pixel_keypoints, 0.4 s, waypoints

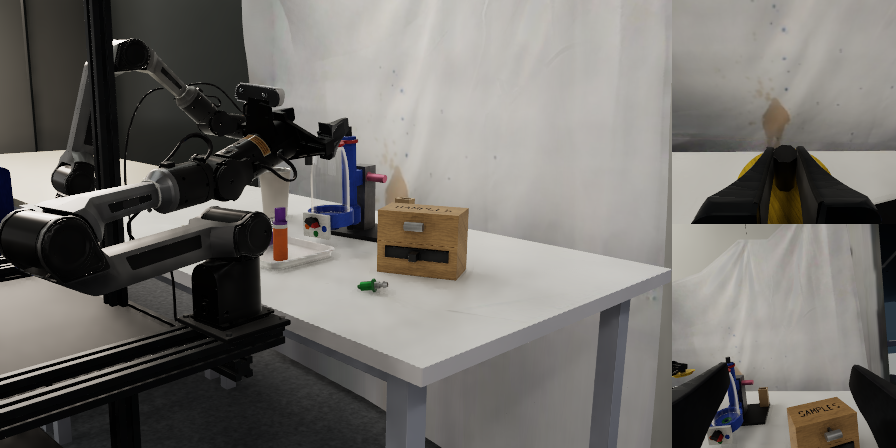R -34 -161 1078, 59 -45 67, 80 24 -55, 100. L -115 -227 1734, 75 3 66, 65 15 -74, 18. Camera 349, 0 -98 -20

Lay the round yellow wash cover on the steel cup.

L405368509445377517440376508
